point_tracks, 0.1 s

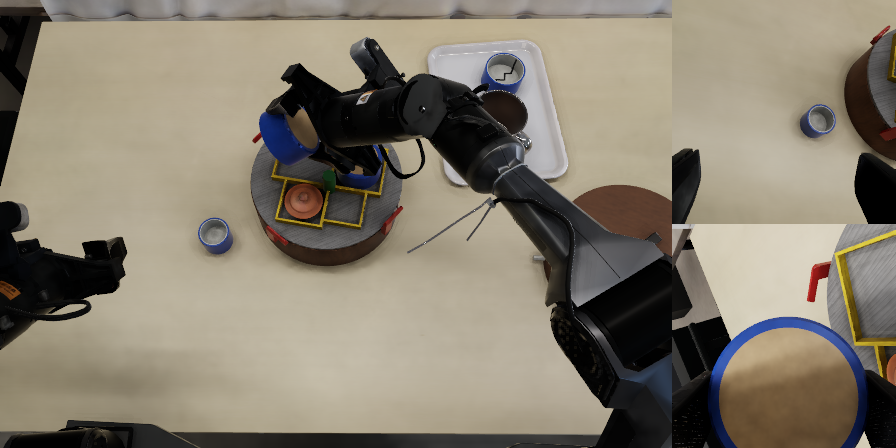R -47 -120 743, -65 -3 76, 59 61 53, 76. L -283 33 655, 11 -30 95, 98 -14 -16, 85. Camera 849, -1 -37 -93
0: (365.0, 118.2, 0.652)
1: (274.4, 100.6, 0.717)
2: (321.7, 153.8, 0.768)
10: (11.1, 300.3, 0.542)
11: (123.5, 247.5, 0.647)
12: (37.2, 260.4, 0.664)

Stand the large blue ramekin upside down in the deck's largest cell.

0: (352.5, 110.5, 0.652)
1: (267.3, 106.7, 0.725)
2: (322.0, 132.7, 0.773)
10: (-11.2, 323.7, 0.534)
11: (88.6, 256.2, 0.645)
12: (-9.0, 265.7, 0.641)
